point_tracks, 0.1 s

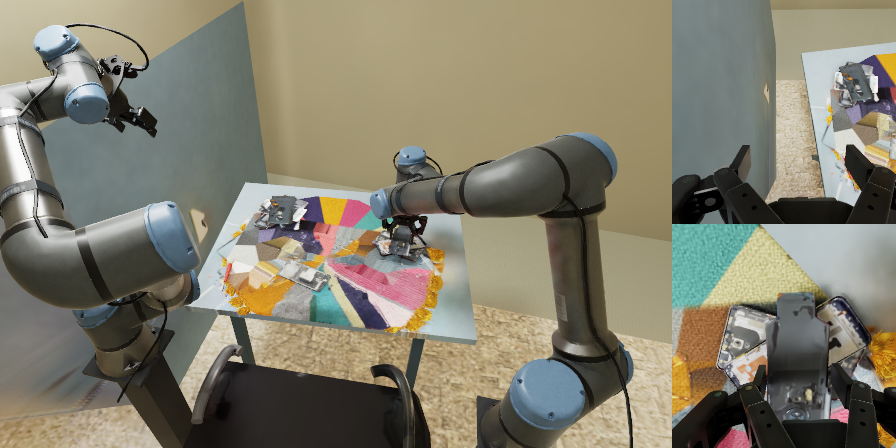R 212 46 1354, 1 76 65, 96 17 -20, 63. L -513 -239 1093, 10 35 93, 97 18 -17, 87. Camera 971, 0 -75 -66
0: (405.4, 209.1, 1.276)
1: (388.8, 235.9, 1.363)
2: (414.5, 240.4, 1.346)
10: (112.0, 103.6, 0.982)
11: (157.7, 135.0, 1.085)
12: (121.1, 129.3, 1.102)

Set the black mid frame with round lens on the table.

0: (400.7, 213.7, 1.239)
1: (386.5, 239.0, 1.333)
2: (407.8, 247.2, 1.304)
10: (112.0, 103.5, 0.982)
11: (157.8, 135.0, 1.084)
12: (121.0, 129.3, 1.102)
